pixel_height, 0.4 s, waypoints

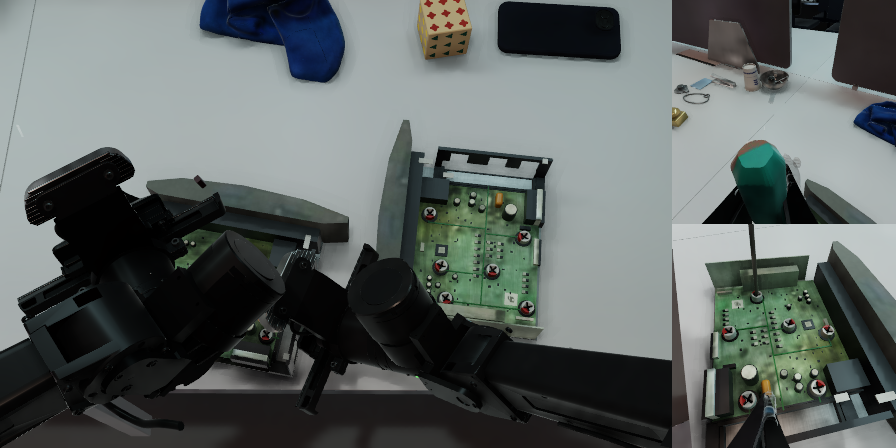R -72 784 218, -77 55 33, 39 -1 92, 0. L -216 594 270, -50 28 82, 86 2 51, 19. Camera 847, -2 93 38, 100 2 0

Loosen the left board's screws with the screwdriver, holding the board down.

R291320054496501496500 L088196262499493499481
